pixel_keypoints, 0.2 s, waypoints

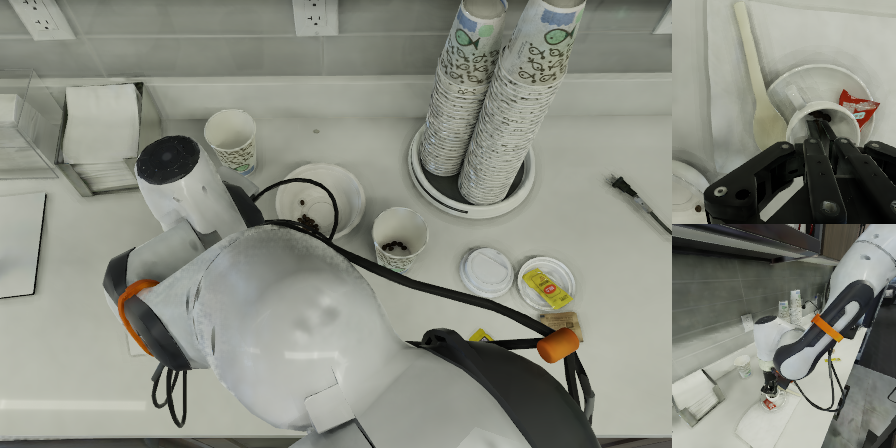R -175 81 895, 2 45 90, -98 18 -7, 8. Camera 893, -1 -45 -89

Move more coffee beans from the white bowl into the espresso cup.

R371524499394569499381573499
